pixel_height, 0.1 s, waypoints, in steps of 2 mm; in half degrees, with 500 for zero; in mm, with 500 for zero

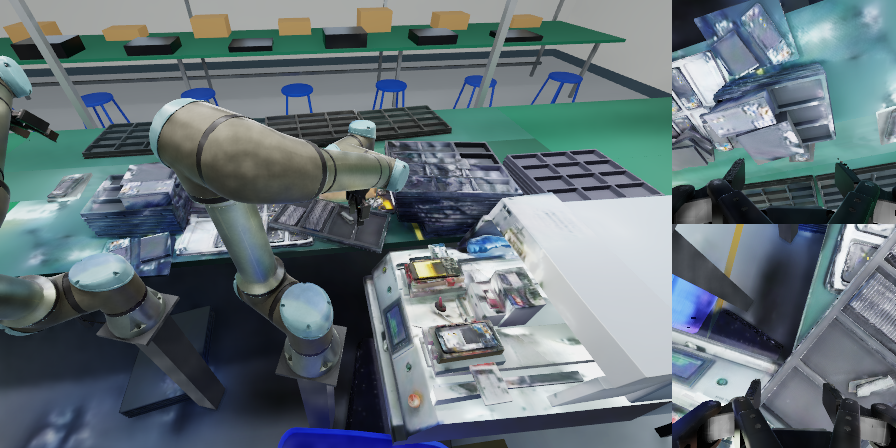R 65 678 752, -2 100 -7, -36 5 93, 63. L -816 385 766, 9 87 48, -98 0 18, 88. Camera 1566, 0 69 73, 100 1 0

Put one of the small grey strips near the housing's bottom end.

R354214444501473501495 L042137591
